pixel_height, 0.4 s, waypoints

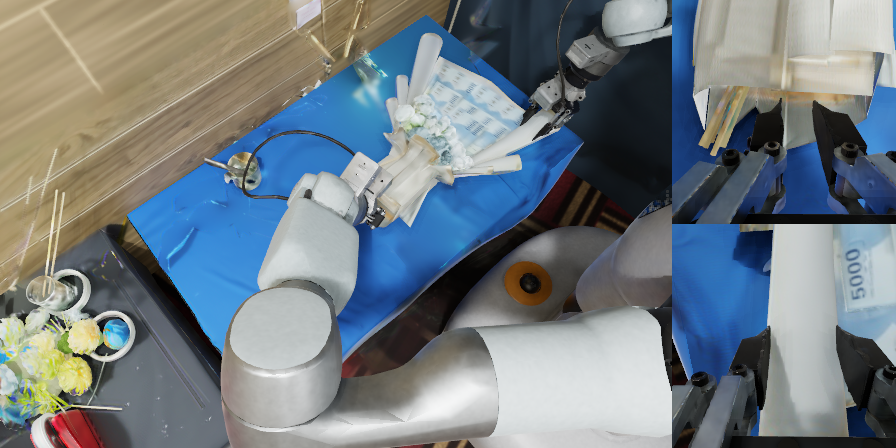R 420 890 596, -30 94 -18, -52 -1 85, 39. L 76 883 406, 33 87 37, 75 -1 -66, 18. Camera 930, -1 92 39, 100 1 0

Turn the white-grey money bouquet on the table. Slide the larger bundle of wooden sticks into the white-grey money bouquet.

R528131040500500500493 L362206136493496506510
